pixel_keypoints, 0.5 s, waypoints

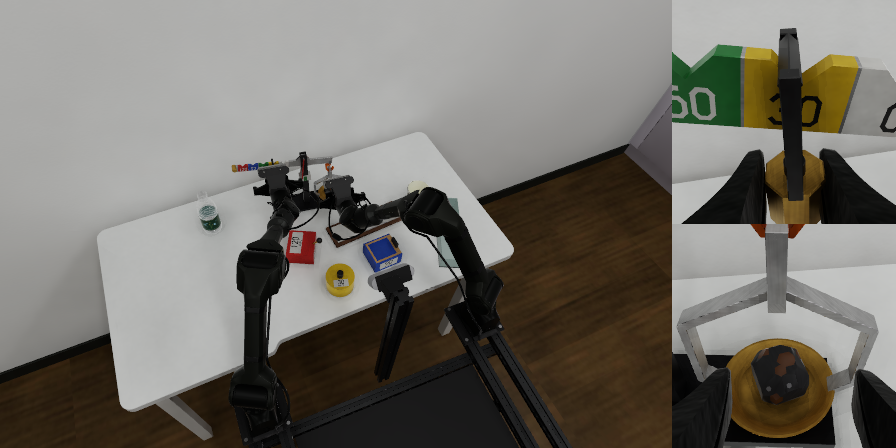R 1 -103 1411, -21 -43 88, 97 -20 14, 50. L -185 -152 1357, -23 -60 77, 97 -19 15, 22. Camera 1181, 0 -58 -81

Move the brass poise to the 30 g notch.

R509474500490455500511449501 L447463511445429508436432510
